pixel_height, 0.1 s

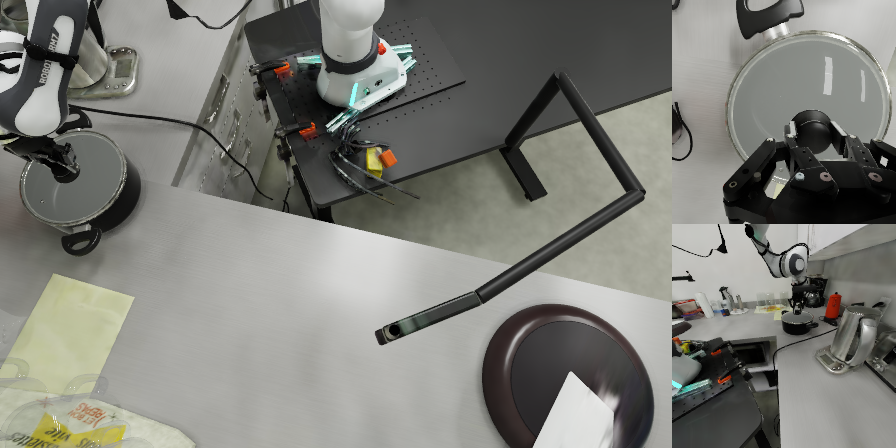R -603 857 430, 1 100 0, 99 -1 -10, 44. Camera 1005, 0 95 33, 100 0 0

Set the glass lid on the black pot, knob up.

R063166148500500500467
